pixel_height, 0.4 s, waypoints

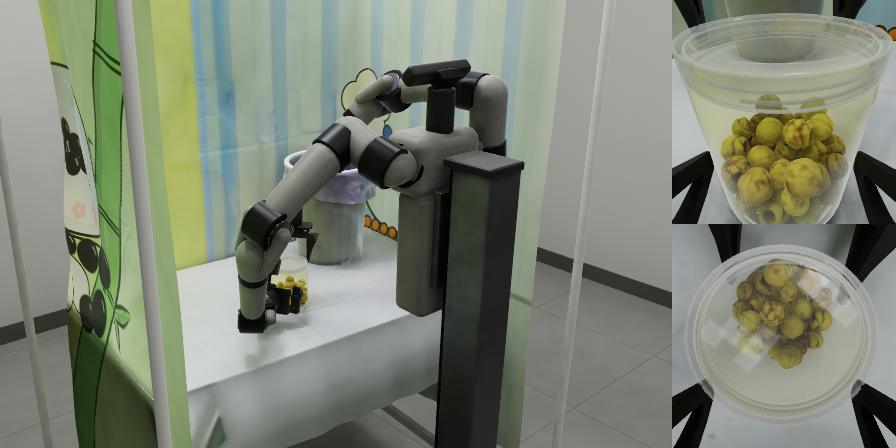R -118 748 1792, -2 99 -12, -99 -1 16, 87. L -134 816 1731, 33 17 93, 94 0 -34, 89. Camera 870, 0 34 94, 100 0 0

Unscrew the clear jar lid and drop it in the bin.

R288257125498465500490 L284291054499499501490
